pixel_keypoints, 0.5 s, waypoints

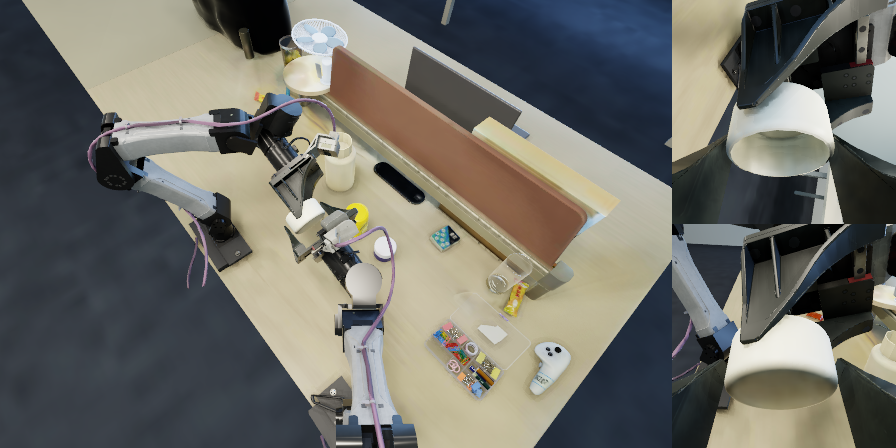R -61 -12 678, -60 -78 18, 80 -55 24, 86. L -67 -23 681, 59 79 -15, -11 -11 -99, 73. Camera 877, -1 -51 -86

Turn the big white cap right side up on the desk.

R505561501460502510481480491 L435417500464480531470486471
